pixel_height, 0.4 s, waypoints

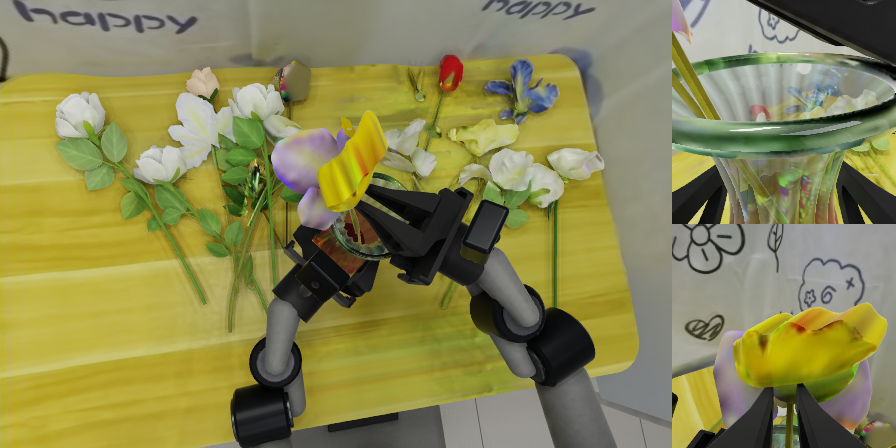R 81 394 92, -88 -6 47, 47 -2 88, 14. L 101 500 79, 67 0 74, 74 1 -67, 64. Camera 658, 13 98 16, 99 -13 0

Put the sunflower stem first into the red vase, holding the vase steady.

R364201253489500482499 L363226158500500500493
